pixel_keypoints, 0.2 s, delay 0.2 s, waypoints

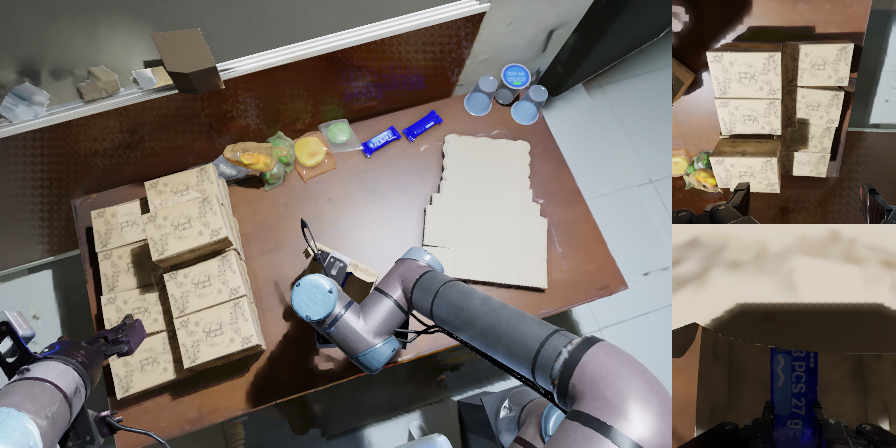R -15 160 1096, 7 14 99, 90 42 -12, 31. L -340 153 709, -15 -18 97, -95 29 -10, 87. Camera 1146, 0 -30 -95

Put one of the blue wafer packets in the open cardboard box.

R489607508483600507504615507
